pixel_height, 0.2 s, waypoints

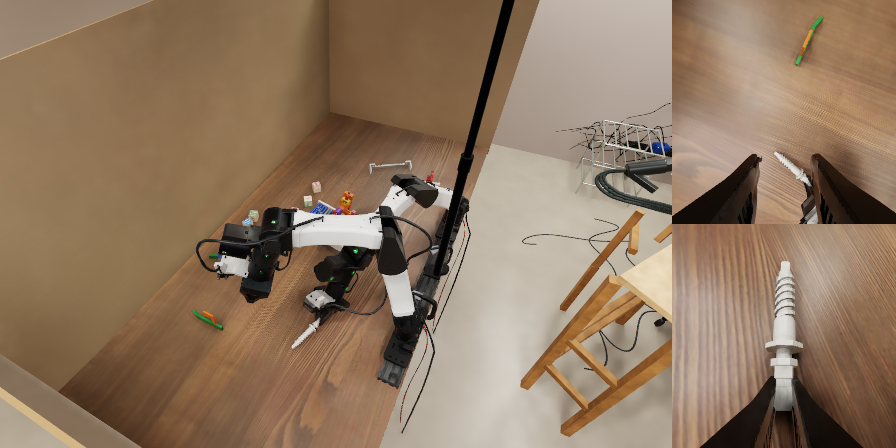R -50 1031 600, -43 76 -48, -74 1 67, 12. L -207 802 547, -34 94 1, 4 0 100, 36. Camera 1046, 0 72 70, 100 0 0

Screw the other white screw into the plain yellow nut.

R317309058499498504488 L253292243500500500501
